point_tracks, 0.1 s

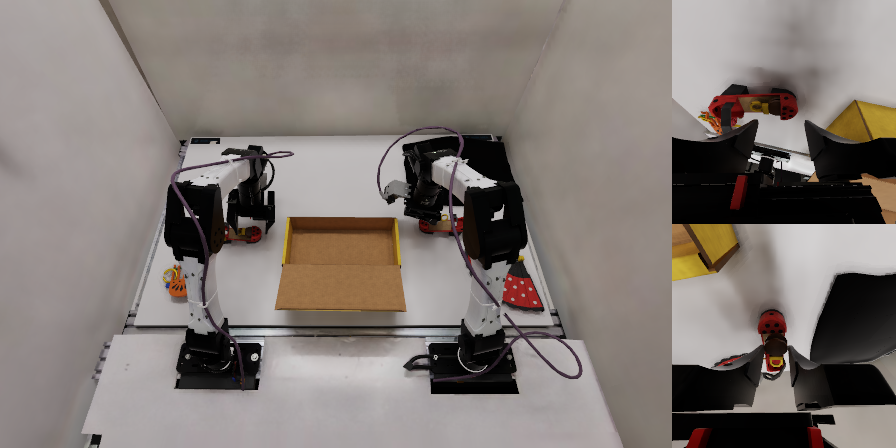R 278 -24 1063, 4 45 89, 18 -88 44, 34. L -252 13 1060, -18 54 83, 98 4 19, 78. Camera 946, -2 -54 -84
0: (440.5, 194.1, 0.956)
1: (431.0, 224.0, 1.051)
2: (432.1, 207.8, 1.075)
10: (248.7, 204.5, 0.961)
11: (266.5, 229.0, 1.070)
12: (231.9, 227.7, 1.051)

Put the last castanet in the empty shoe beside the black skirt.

0: (441.9, 194.3, 0.955)
1: (433.0, 223.8, 1.050)
2: (433.8, 210.9, 1.070)
10: (249.0, 201.5, 0.955)
11: (266.7, 225.2, 1.066)
12: (232.0, 223.9, 1.047)
